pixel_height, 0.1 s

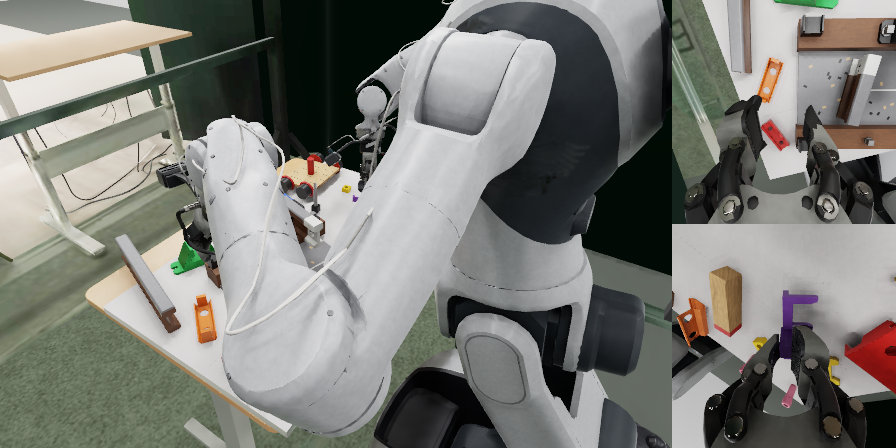R 92 649 1018, -3 91 -40, 5 41 91, 12. L -214 482 591, -33 87 37, 75 0 66, 39. Camera 698, 0 60 80, 100 0 0

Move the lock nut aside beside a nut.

R361192049500500500488 L214243216500500500501
